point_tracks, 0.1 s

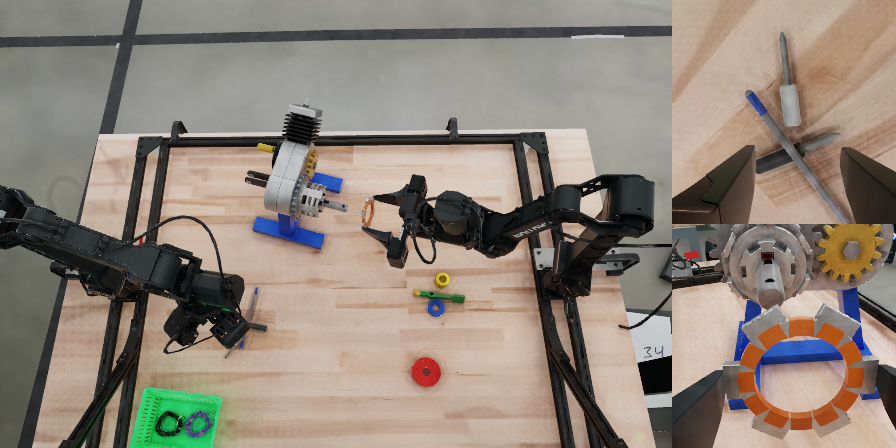R 76 -20 999, -91 -19 37, 33 -88 35, 70. L -221 199 987, 25 56 79, -69 -46 55, 39. Camera 1053, -3 -38 -92
0: (430.5, 225.7, 0.954)
1: (366.3, 233.9, 0.983)
2: (379.5, 195.7, 1.014)
10: (198.9, 295.9, 0.892)
11: (219.0, 314.3, 1.003)
12: (235.5, 330.9, 0.970)

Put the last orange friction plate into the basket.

0: (411.1, 225.6, 0.964)
1: (347.2, 227.2, 0.965)
2: (358.2, 192.9, 0.993)
10: (198.9, 295.8, 0.892)
11: (219.0, 314.2, 1.003)
12: (235.5, 330.7, 0.970)
